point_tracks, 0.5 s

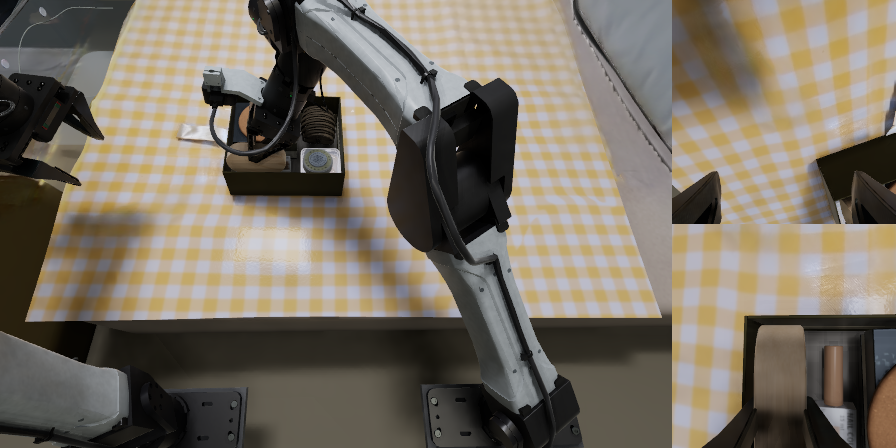R -124 -115 539, -52 56 65, -7 -78 62, 22. L -331 -88 449, 15 33 93, 25 -92 29, 66. Camera 551, 0 -41 -91
0: (289.7, 87.0, 0.461)
1: (255.0, 158.7, 0.526)
2: (257.0, 141.1, 0.552)
10: (-24.2, 92.7, 0.338)
11: (94.5, 128.2, 0.462)
12: (63.8, 185.9, 0.437)

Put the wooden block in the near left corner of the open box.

0: (287.3, 104.7, 0.492)
1: (257.7, 169.5, 0.561)
2: (259.4, 156.9, 0.581)
10: (-24.5, 92.6, 0.337)
11: (94.4, 127.9, 0.461)
12: (63.7, 185.7, 0.437)
